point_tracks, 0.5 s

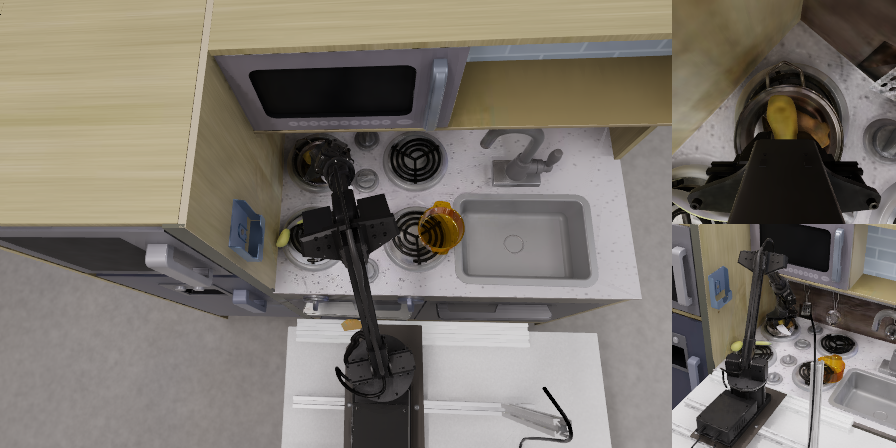R -29 -117 953, -20 -5 98, 76 -64 12, 24. Camera 922, -9 -29 -95
0: (333.0, 160.6, 0.835)
1: (313.0, 172.4, 0.950)
2: (329.7, 158.7, 0.956)

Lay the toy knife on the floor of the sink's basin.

0: (335.1, 158.3, 0.809)
1: (315.8, 168.9, 0.924)
2: (330.3, 157.3, 0.928)
